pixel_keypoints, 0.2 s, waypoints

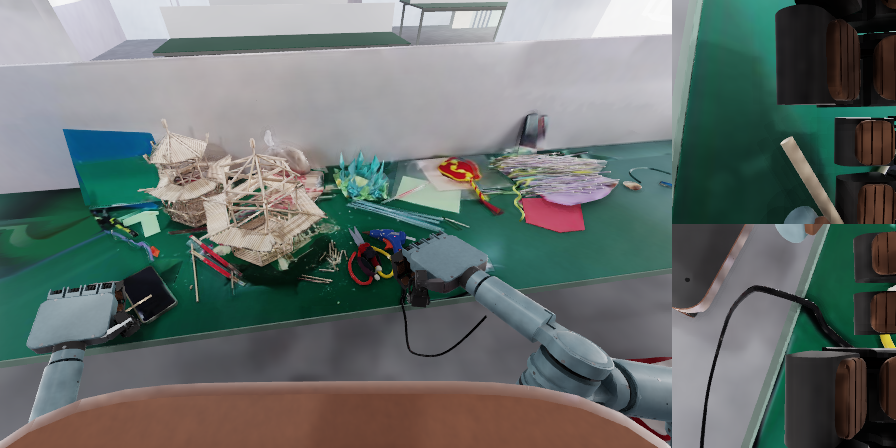R 155 137 572, -2 84 55, 5 55 -83, 24, tips -72 -78 104, -74 -110 111, -52 -122 109, -14 -81 62, 5 -92 53. L -487 200 615, -21 60 77, -61 -70 38, 8, tips -70 86 96, -67 102 100, -45 112 101, -12 82 61, 8 91 52. Base. Camera 597, 0 -72 -70

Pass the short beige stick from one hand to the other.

R584530500570588495576608505t500501501i500500500m500500500r500500500l500500500 L257593481281617487286637482i500501501m500500500r500500500l500500500 B500500500
